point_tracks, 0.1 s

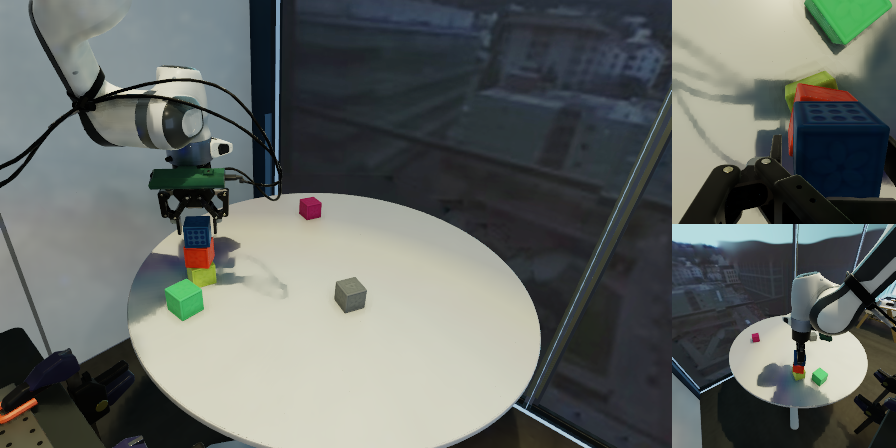R -309 16 862, -9 88 47, -98 2 -21, 72. Camera 578, 8 -88 -47
0: (193.3, 181.1, 0.806)
1: (219.4, 230.5, 0.872)
2: (176.1, 231.4, 0.853)

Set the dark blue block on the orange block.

0: (192.8, 177.1, 0.802)
1: (222.7, 227.1, 0.870)
2: (171.6, 228.0, 0.846)
